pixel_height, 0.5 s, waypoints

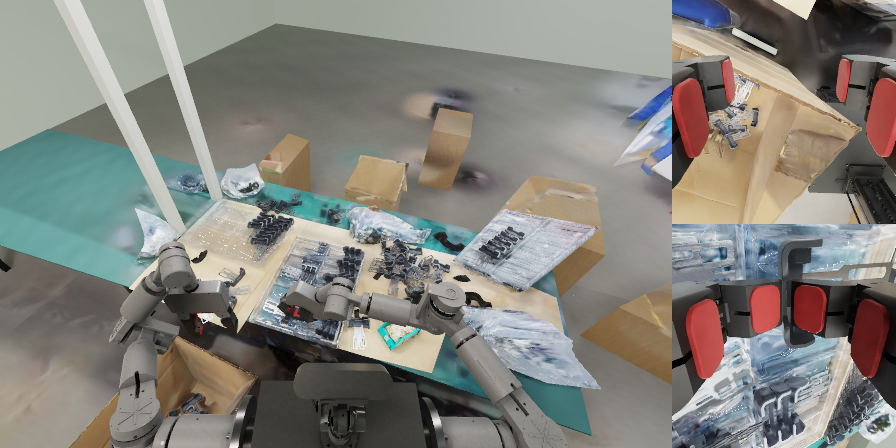R -142 1147 609, -43 87 26, -85 -48 22, 2. L -403 1081 497, 1 100 -1, 100 -1 1, 106. Camera 1238, 2 71 70, 100 -3 0

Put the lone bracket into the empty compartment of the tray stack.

R291310109500500501536 L216331156
